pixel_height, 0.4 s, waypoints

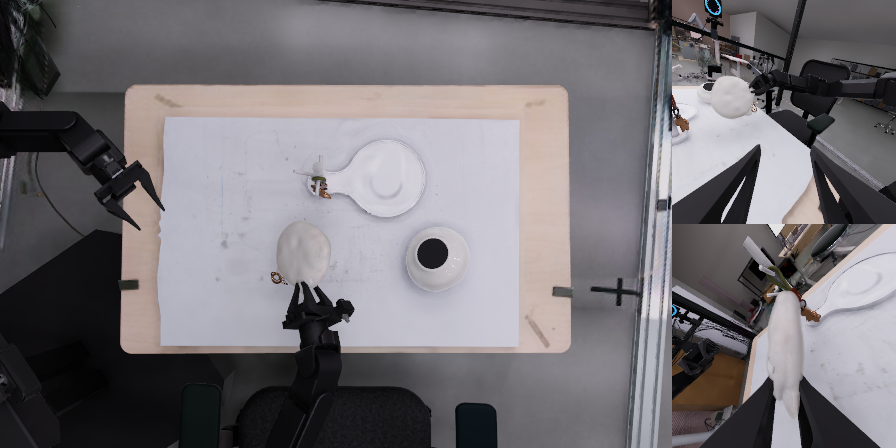R -57 1363 -41, -19 33 92, 72 69 -10, 19. L -354 1313 85, 66 5 -75, -72 -24 -65, 54. Camera 1515, 0 100 5, 100 0 0

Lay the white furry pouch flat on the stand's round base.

R348253130495541509481 L143216207503498495501
